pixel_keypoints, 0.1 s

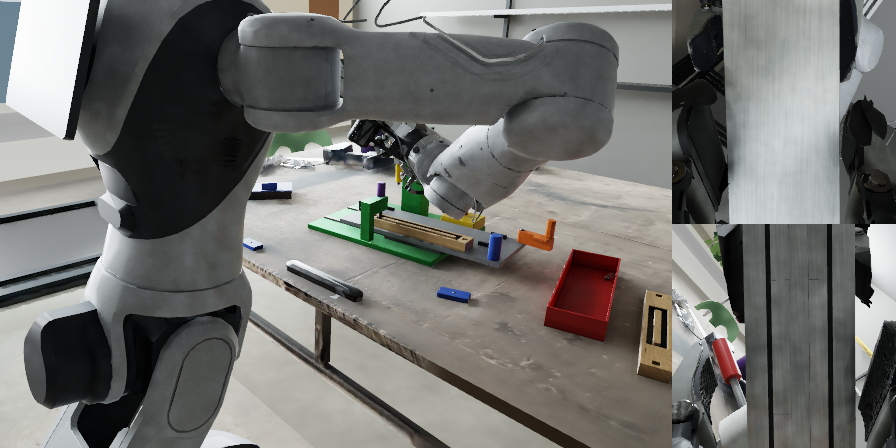R 79 -214 962, -52 -60 61, 54 -78 -31, 80. L 49 -244 971, 51 61 -61, 54 -78 -32, 60. Camera 445, 0 -93 -36

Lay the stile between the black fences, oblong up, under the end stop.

R577382501531353494548315507 L494275500530302507520327493
